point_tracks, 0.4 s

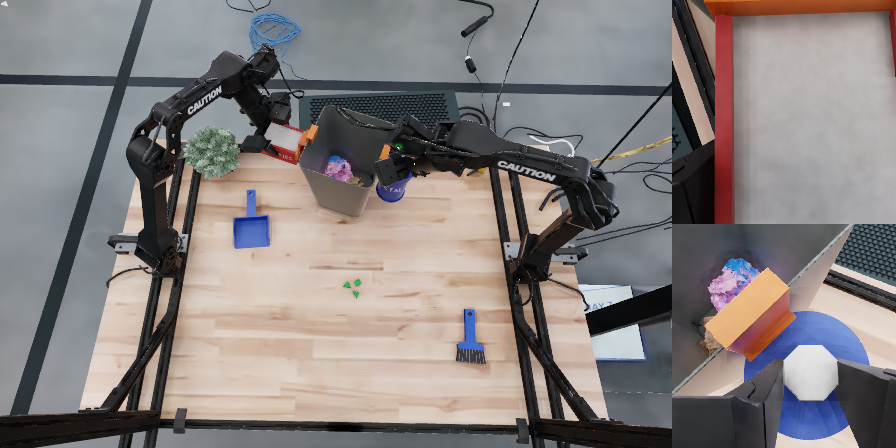R 152 -140 935, -26 -9 96, 91 -37 21, 26. L -142 -213 1046, 39 51 76, -35 85 -39, 72. Camera 1031, 0 -40 -92
0: (426.6, 159.9, 0.820)
1: (393.3, 166.5, 0.930)
2: (410.7, 159.8, 0.940)
10: (255.4, 107.4, 0.955)
11: (273.4, 155.5, 1.028)
12: (287.9, 128.0, 1.064)

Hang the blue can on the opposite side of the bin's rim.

0: (425.9, 161.9, 0.827)
1: (397.7, 166.2, 0.940)
2: (405.3, 163.4, 0.944)
10: (255.4, 107.4, 0.955)
11: (276.6, 149.2, 1.036)
12: (284.7, 133.9, 1.056)
